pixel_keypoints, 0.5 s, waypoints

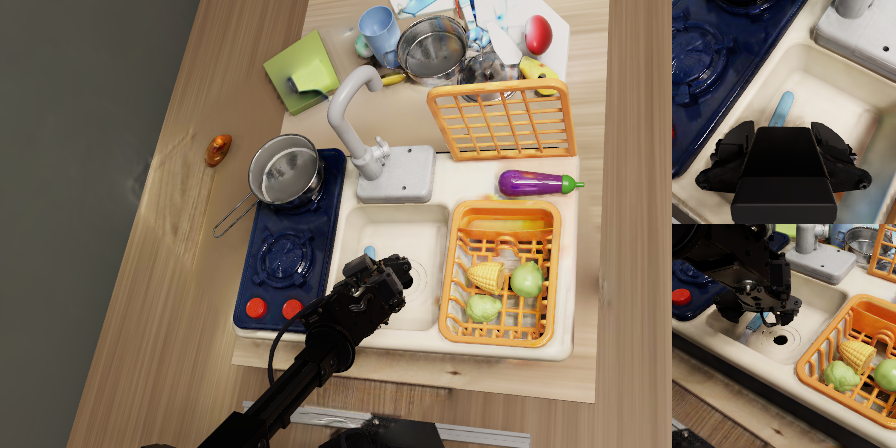R 44 64 798, 9 -11 99, 87 -47 -13, 55. Camera 700, -37 -39 -84

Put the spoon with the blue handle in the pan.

R541627535516614530572570530
